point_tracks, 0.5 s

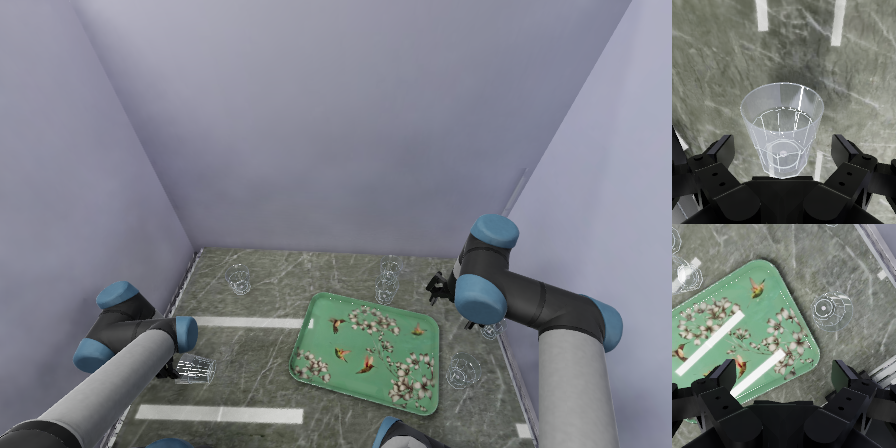R 281 220 744, -2 72 69, 73 49 -49, 85. L -435 390 867, 28 79 55, 5 -59 81, 85. Camera 980, 1 -71 -71
0: (465.9, 284.8, 0.661)
1: (431.5, 300.3, 0.769)
2: (470.4, 327.3, 0.718)
10: (158.8, 335.9, 0.801)
11: (192.0, 343.6, 0.909)
12: (175.4, 378.5, 0.824)

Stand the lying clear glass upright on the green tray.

0: (465.9, 284.8, 0.661)
1: (431.5, 300.4, 0.769)
2: (470.3, 327.3, 0.718)
10: (165.6, 342.7, 0.816)
11: (197.4, 349.3, 0.926)
12: (182.2, 384.2, 0.841)
